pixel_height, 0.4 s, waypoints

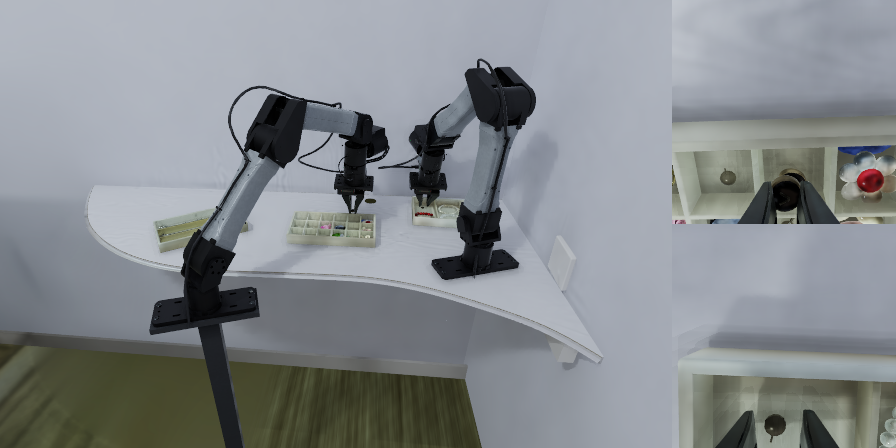R 265 536 1068, 2 95 30, 100 0 -7, 20. L 48 508 973, -1 99 10, 99 2 -10, 12. Camera 561, 0 50 87, 100 0 0

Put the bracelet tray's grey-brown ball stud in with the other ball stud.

R423204018499499500499 L354207058497499498495
